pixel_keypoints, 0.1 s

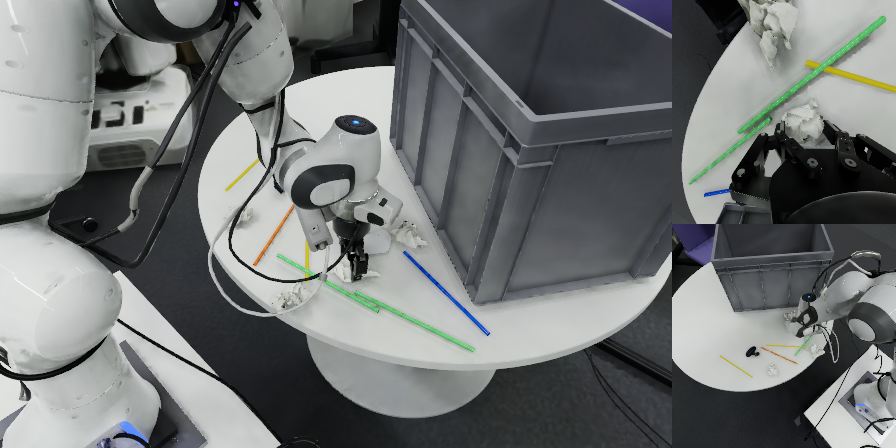R 31 91 1014, 1 73 68, -29 -65 70, 64. Camera 773, -1 -73 -68

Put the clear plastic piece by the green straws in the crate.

R515502500518576514512554486
